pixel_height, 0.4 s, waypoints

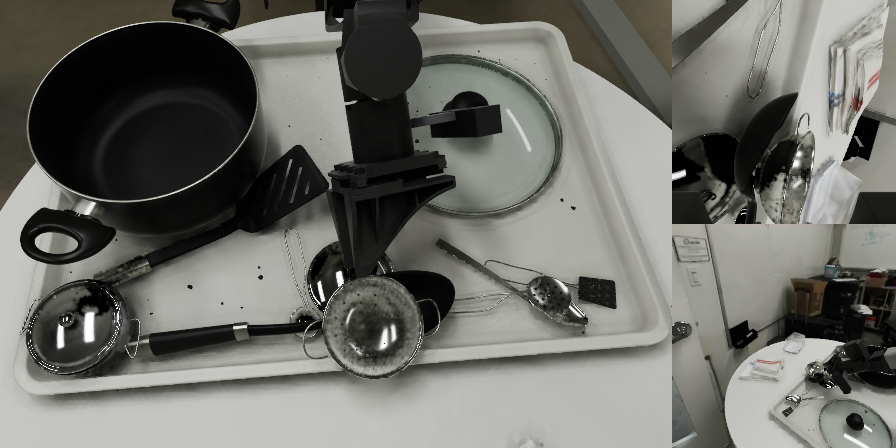R 16 451 190, 16 62 -77, 28 -77 -57, 33. Camera 539, 0 89 45, 100 1 0

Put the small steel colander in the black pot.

R360275074502501501499
